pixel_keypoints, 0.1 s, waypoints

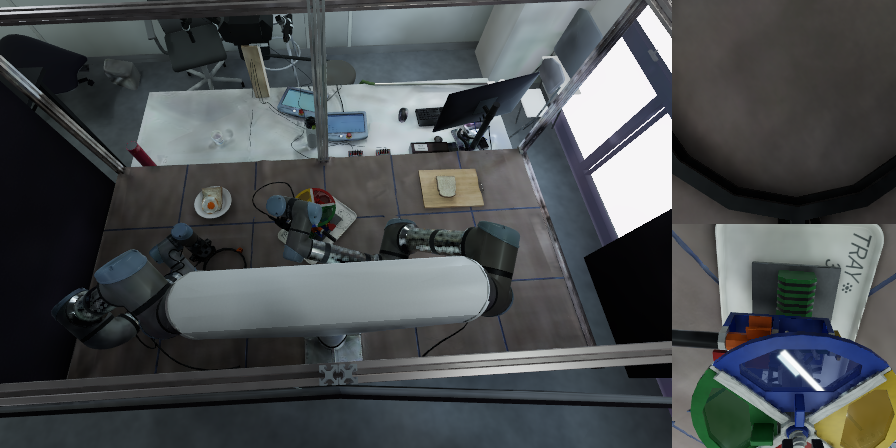R -131 -71 1511, 28 -1 96, -82 -52 23, 16. L -667 161 1730, 0 42 91, -55 76 -35, 16. Camera 1651, 0 -42 -91

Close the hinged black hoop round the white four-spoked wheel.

R461475500475481499467473501 L362534500370549502373544499
